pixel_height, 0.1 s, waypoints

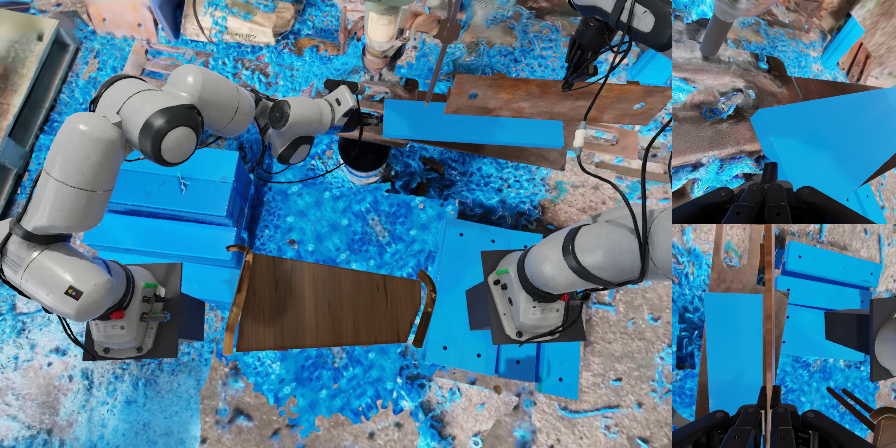R 521 905 595, -2 96 -28, -6 -28 -96, 6. L 118 1148 640, 72 62 32, 69 -56 -46, 0. Camera 1163, 0 96 28, 100 0 0

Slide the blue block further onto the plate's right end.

R567083258501500500494 L395120016500501501500
